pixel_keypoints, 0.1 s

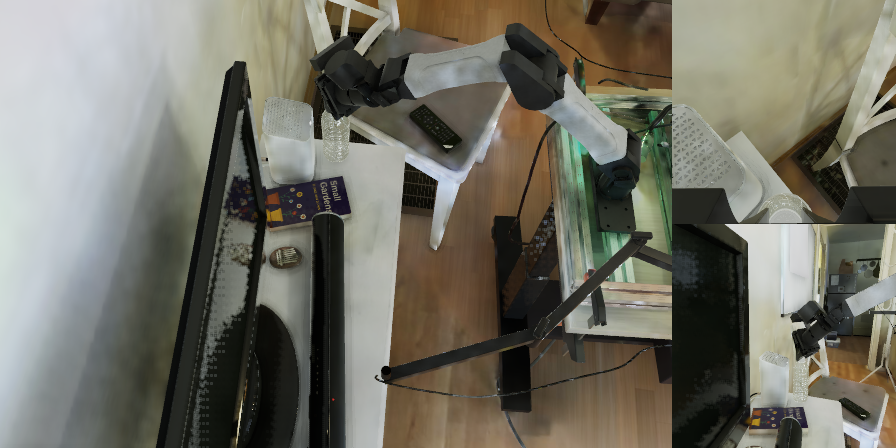R -5 -258 1407, -51 -21 83, 74 -61 29, 27. Camera 1321, -1 -46 -89

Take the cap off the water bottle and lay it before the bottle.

R531322508489337500498319501
